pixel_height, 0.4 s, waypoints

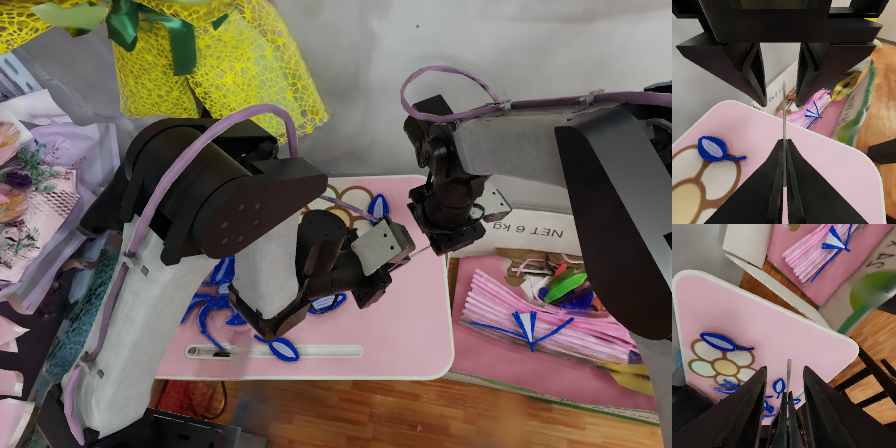R 88 634 277, -8 100 -4, 40 -1 -91, 36. L 34 642 249, 79 51 33, 40 -1 -92, 2. Camera 1030, -9 89 44, 99 10 0

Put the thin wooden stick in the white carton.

R435240395500500500464 L400259387500500500498
